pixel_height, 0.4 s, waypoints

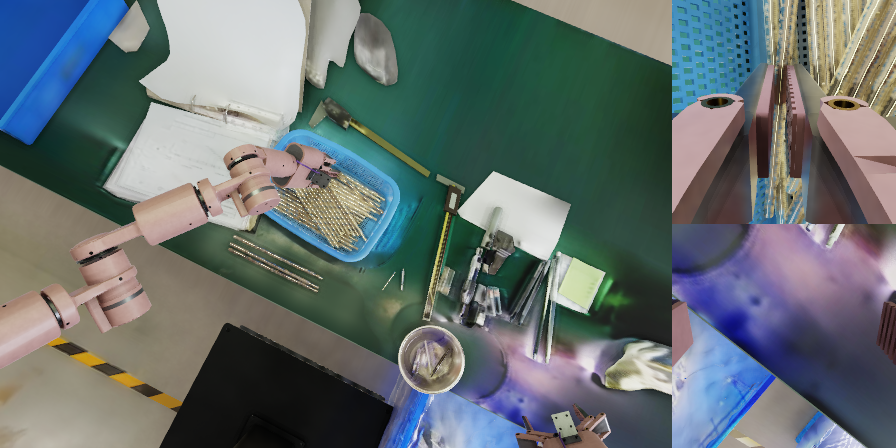R 381 911 -143, 14 95 28, 94 -22 27, 81. L -10 1013 347, 44 87 22, -53 45 -72, 6. Camera 1045, 0 98 22, 100 0 0

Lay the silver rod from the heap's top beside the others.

L333171032499500500512
